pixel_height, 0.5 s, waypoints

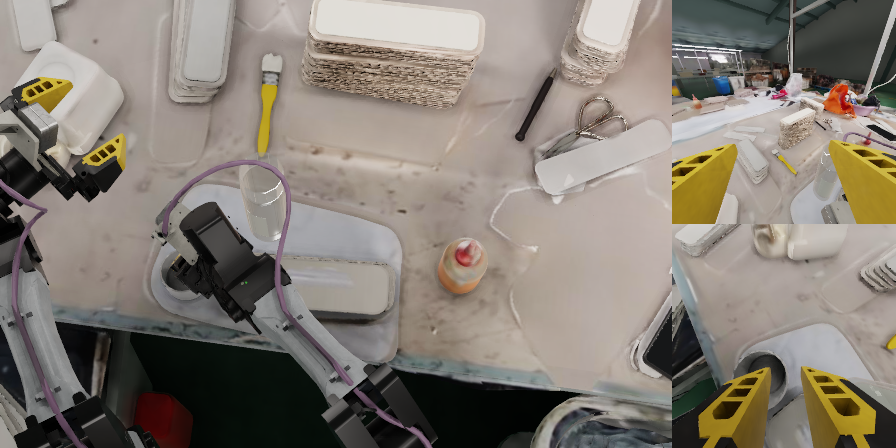R -193 1390 398, -49 77 41, 60 -5 80, 30. L -281 1098 481, 71 0 70, 70 -2 -71, 94. Camera 1476, 1 95 30, 100 -1 0

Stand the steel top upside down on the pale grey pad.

R194269156502502499564 L090116378500500500501
